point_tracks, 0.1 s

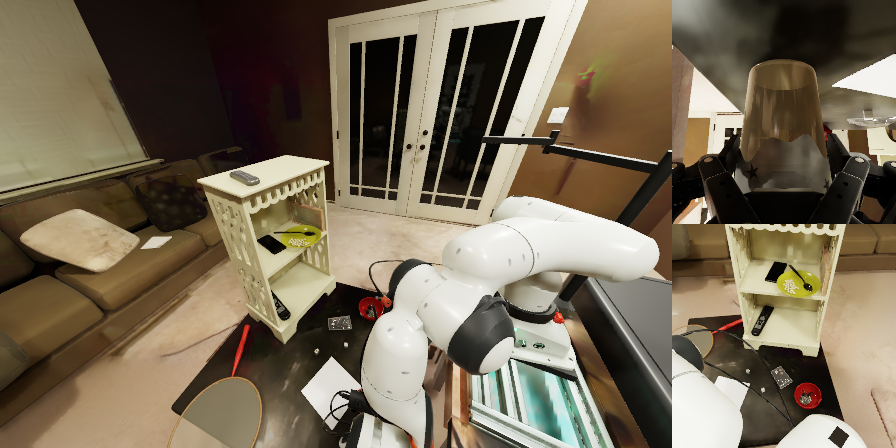R 143 598 749, 29 0 96, -95 -14 29, 80. Camera 967, -4 -86 -51
0: (371.7, 420.8, 0.634)
1: (390.1, 395.7, 0.735)
2: (362.2, 385.6, 0.764)

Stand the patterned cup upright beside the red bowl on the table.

0: (372.1, 417.3, 0.618)
1: (390.9, 392.2, 0.718)
2: (362.5, 381.9, 0.747)
